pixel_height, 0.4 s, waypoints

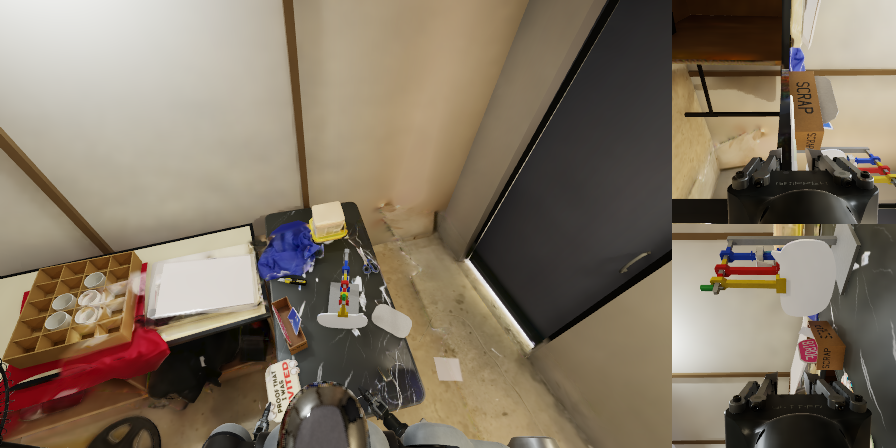R 103 1227 277, -69 0 73, 0 100 0, 32. L -255 1396 255, 23 1 97, 0 -100 1, 29. Camera 1398, 1 75 66, 100 -1 0

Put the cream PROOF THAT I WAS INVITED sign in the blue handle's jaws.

R361389171500500500499 L272400003500500500502
